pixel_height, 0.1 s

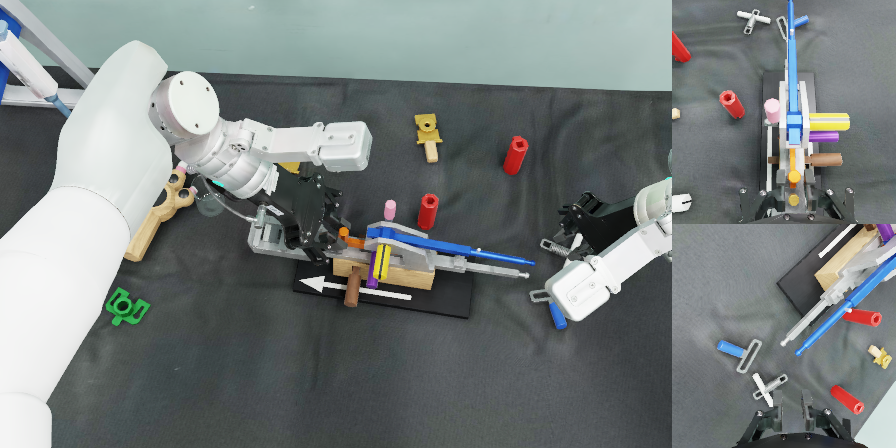R 263 837 395, -34 92 21, -61 -39 69, 18. L 0 857 417, 63 77 -11, -17 -1 -99, 17. Camera 955, 0 89 45, 100 0 0

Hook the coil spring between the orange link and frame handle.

R573244106504493484499 L336233098500500500499
